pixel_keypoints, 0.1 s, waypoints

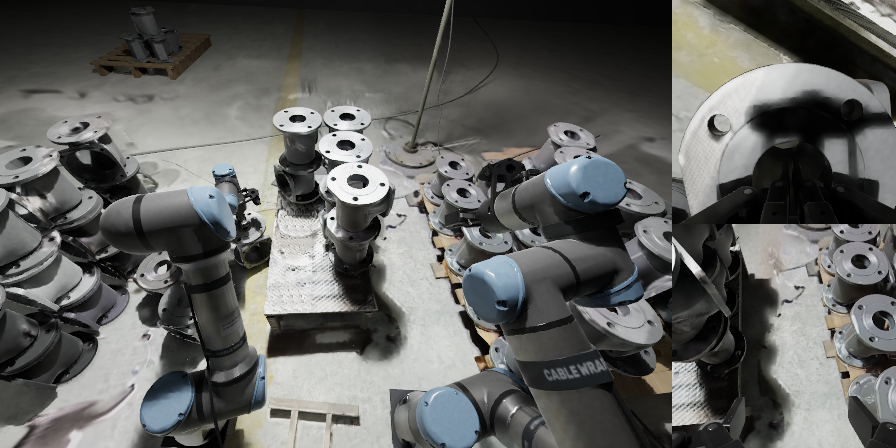R 318 5 642, -3 19 98, 100 5 2, 87. L -406 12 1168, -3 64 76, 54 65 -53, 6. Camera 1112, 3 -64 -77

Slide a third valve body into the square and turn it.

L402477503410510500408501506
